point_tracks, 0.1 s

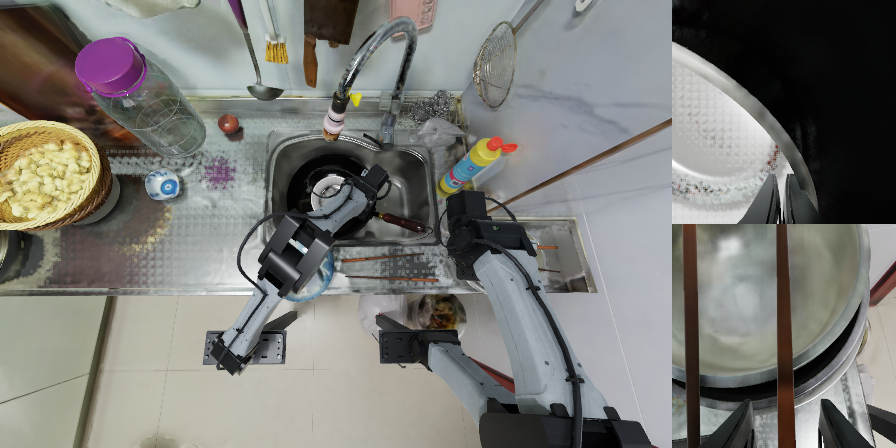R 336 88 573, 59 26 77, -11 96 -24, 31. L 53 -61 830, -6 2 100, 86 50 4, 5. Camera 704, 1 -25 -97
0: (470.6, 252.7, 0.481)
1: (478.5, 250.6, 0.579)
2: (479.2, 272.5, 0.567)
10: (356.5, 202.3, 0.710)
11: (354.6, 207.9, 0.831)
12: (348.2, 204.2, 0.830)

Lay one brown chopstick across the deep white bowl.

0: (470.4, 252.4, 0.483)
1: (478.5, 251.8, 0.581)
2: (479.1, 271.4, 0.569)
10: (355.2, 201.8, 0.713)
11: (353.2, 207.7, 0.833)
12: (348.2, 204.8, 0.833)
